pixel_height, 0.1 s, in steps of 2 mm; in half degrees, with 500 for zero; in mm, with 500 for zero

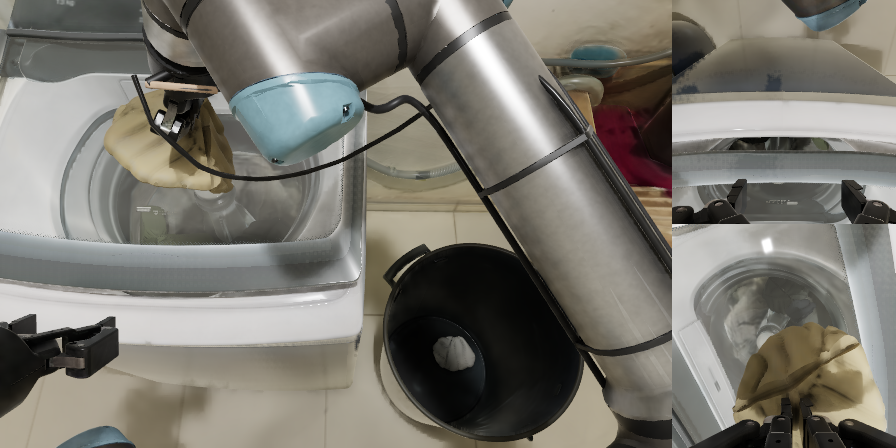R -175 457 345, -31 93 18, -31 8 -95, 9. L -277 499 106, 0 88 48, -100 -1 3, 78. Camera 1575, 0 91 41, 100 0 0

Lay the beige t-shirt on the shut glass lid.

R121135539500500501491 L072326538500500500501
